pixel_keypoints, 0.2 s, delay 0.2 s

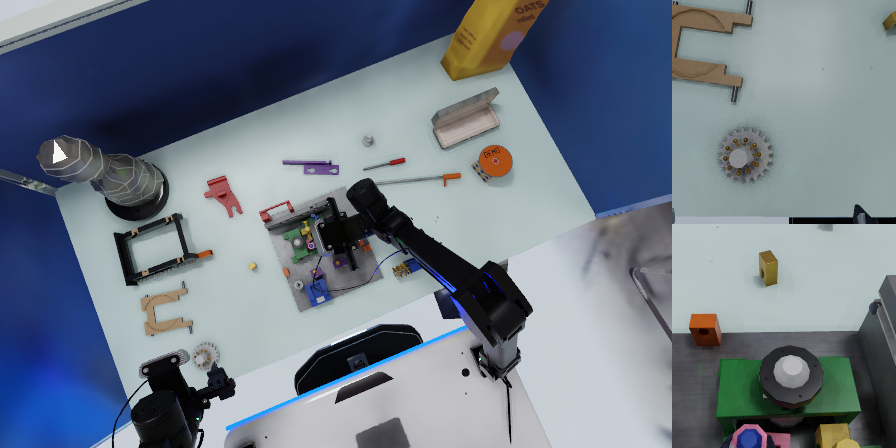R -49 48 924, -81 34 47, -32 -94 14, 13. L -264 281 741, -16 -30 94, 94 -35 5, 79. Camera 968, 0 -15 -99

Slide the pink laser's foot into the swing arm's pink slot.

R521500502479532502477520500 L346799500386709500333740500
